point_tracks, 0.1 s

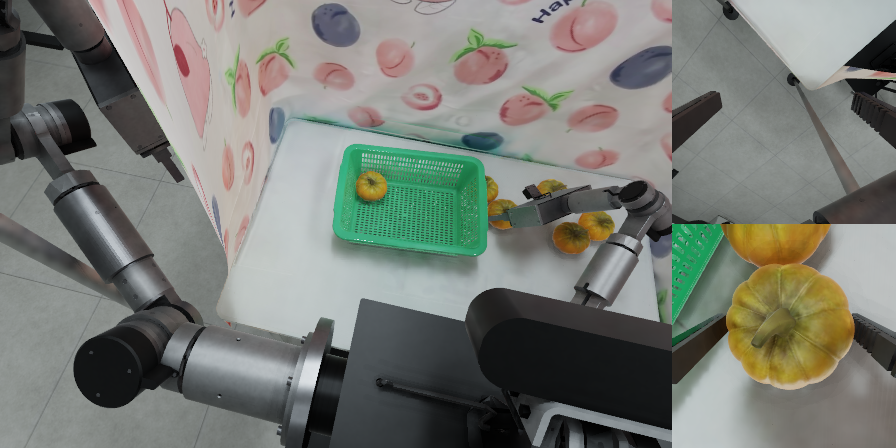R 418 -27 963, -32 8 94, 90 -29 33, 83. L -253 -107 575, 4 44 90, 54 74 -39, 92. Camera 890, 0 -44 -90
0: (545.8, 207.4, 0.850)
1: (489.5, 219.2, 0.947)
2: (521.1, 207.3, 0.980)
10: (120.8, 89.9, 0.467)
11: (178.5, 177.8, 0.553)
12: (150.3, 126.6, 0.597)

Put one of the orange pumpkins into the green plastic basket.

0: (545.7, 207.5, 0.850)
1: (493.1, 217.8, 0.950)
2: (517.6, 208.6, 0.977)
10: (120.9, 89.9, 0.467)
11: (178.5, 177.8, 0.553)
12: (150.3, 126.6, 0.596)
